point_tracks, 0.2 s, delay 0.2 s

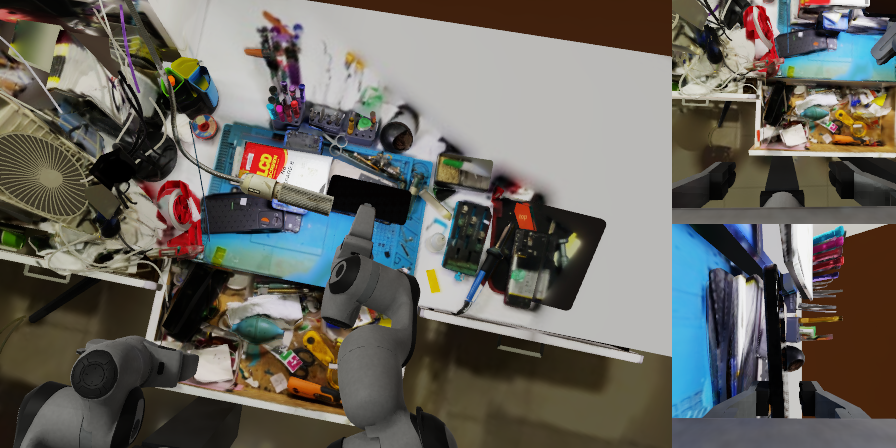R 70 -26 1441, 24 -84 48, 11 -47 -88, 24. L -357 253 1187, 1 10 100, 99 16 -2, 78. Camera 1522, 0 -10 -99
0: (354.0, 257.0, 1.384)
1: (364.2, 217.4, 1.461)
2: (367.0, 208.3, 1.422)
10: (131.7, 361.4, 1.068)
11: (177.4, 357.7, 1.186)
12: (128.1, 349.6, 1.189)

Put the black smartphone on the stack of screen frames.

0: (353.7, 258.2, 1.382)
1: (363.5, 221.5, 1.471)
2: (368.1, 206.9, 1.410)
